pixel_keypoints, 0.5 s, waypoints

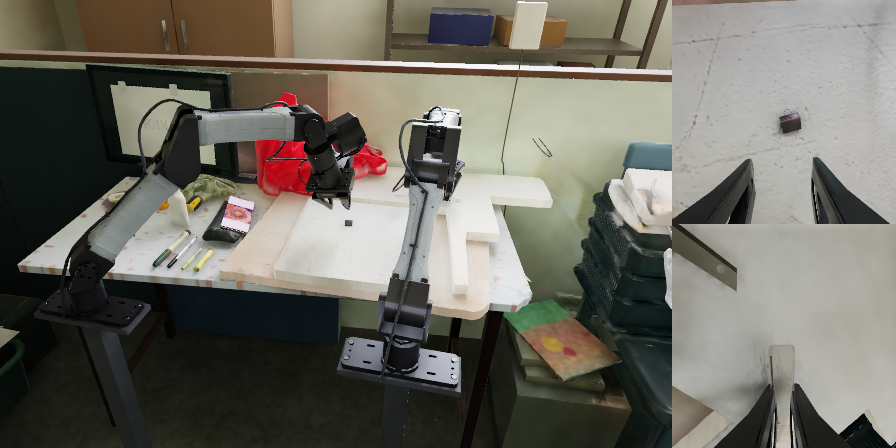R 298 -79 1265, 25 66 71, 63 -66 40, 12. L 7 -47 1105, 24 60 77, 95 3 -32, 40. Camera 630, 1 -86 -50

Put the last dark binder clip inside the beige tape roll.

R606406500608460501612452499 L497429512519478515498478512
